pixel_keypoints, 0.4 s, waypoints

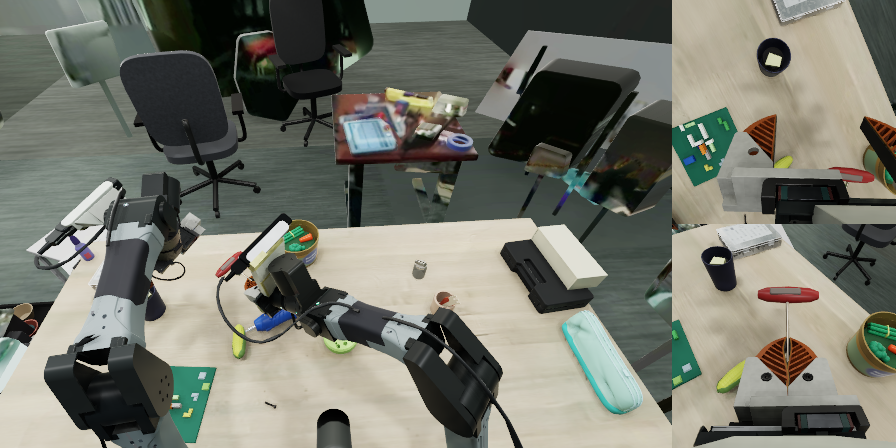R -194 138 787, -70 -7 71, 56 -66 49, 4. L -374 86 745, -36 38 85, 43 -74 52, 107. Camera 831, -1 -70 -71

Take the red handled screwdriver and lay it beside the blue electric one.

R480592505450580519455573514 L326531502351525504310595499
